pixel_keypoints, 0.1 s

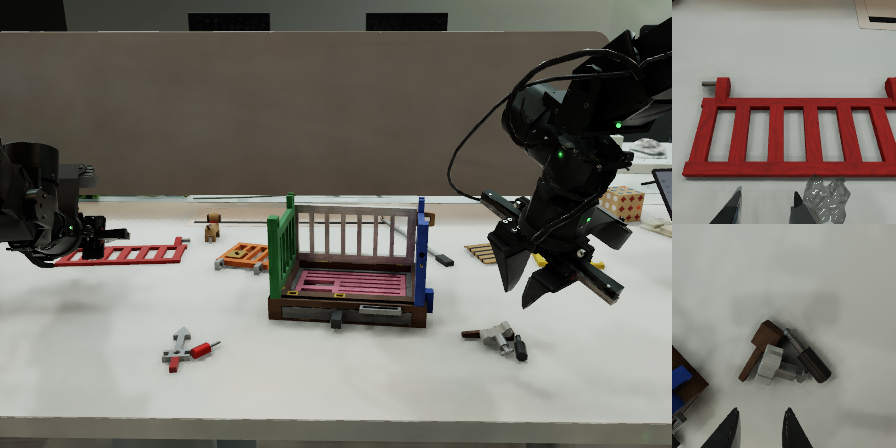R 198 74 612, -11 76 64, 55 58 -60, 24. L -368 32 829, -6 20 98, 100 -1 6, 25. Camera 343, 0 -95 -32

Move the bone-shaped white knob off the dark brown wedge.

R718472517673584513690622509 L216510500269532500233533500
